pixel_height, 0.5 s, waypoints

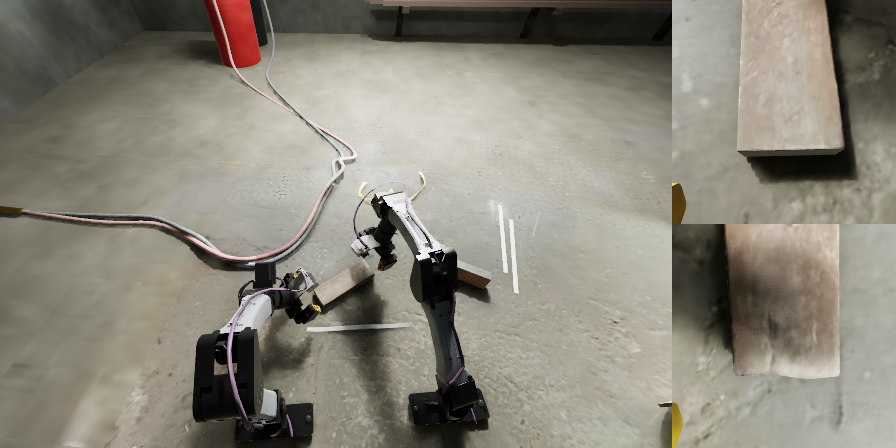R 110 811 507, -29 94 -17, -54 -2 84, 94. L -100 825 369, 60 71 38, 54 -1 -84, 94. Camera 898, -1 78 63, 100 2 0

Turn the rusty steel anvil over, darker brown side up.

R365264060498499498501 L321291058499499500500
